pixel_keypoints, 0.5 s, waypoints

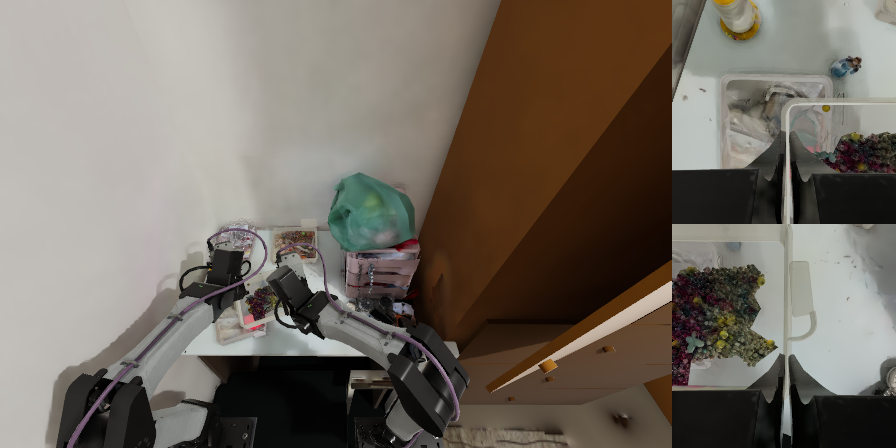R -120 207 808, -29 -9 95, 93 -26 26, 3. L -293 189 823, -27 -1 96, 93 -26 26, 3. Camera 866, 2 -69 -73

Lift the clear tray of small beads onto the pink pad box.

R445608561426601531430596532 L374631481369621464364626462
